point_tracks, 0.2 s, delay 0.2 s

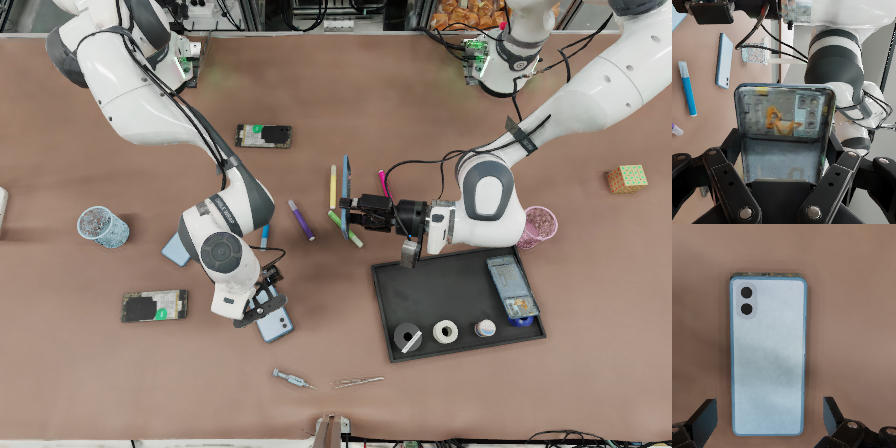R -199 172 1011, -2 35 94, -86 47 -19, 85. L 15 -30 862, -97 -12 19, -14 -32 -94, 78. Camera 1063, -1 -34 -94
0: (247.0, 282.5, 0.898)
1: (274.8, 282.6, 1.021)
2: (236.7, 303.9, 1.000)
10: (400.2, 216.5, 0.840)
11: (340.3, 201.2, 0.817)
12: (345.9, 217.4, 0.908)

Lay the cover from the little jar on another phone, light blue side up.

0: (251.0, 288.6, 0.917)
1: (279.9, 288.0, 1.037)
2: (242.0, 307.3, 1.022)
10: (393.0, 223.8, 0.821)
11: (333.6, 210.0, 0.795)
12: (334.5, 222.4, 0.862)
